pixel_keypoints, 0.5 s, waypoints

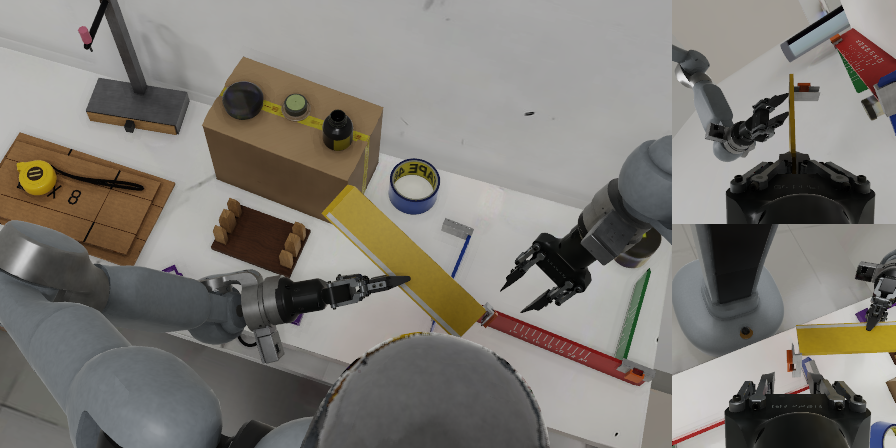R 257 106 1162, -44 53 72, -69 -71 10, 39. L 101 83 1199, 96 -18 -20, 19 -7 98, 6. Camera 1300, 0 -44 -90

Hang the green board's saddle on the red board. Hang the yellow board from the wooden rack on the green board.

R724544498688632499655585498 L490603500569583498567585503
